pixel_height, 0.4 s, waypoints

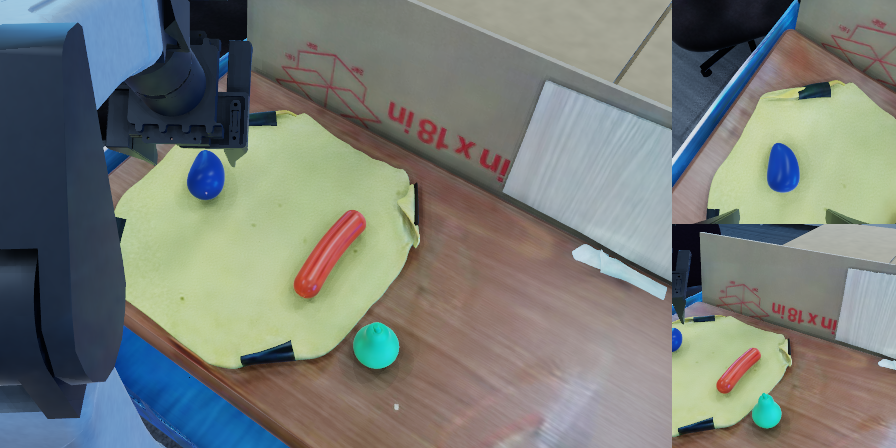R -140 504 458, 1 87 49, 100 0 -3, 74. Camera 591, 0 80 60, 100 0 0

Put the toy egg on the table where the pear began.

R207175034498500500499
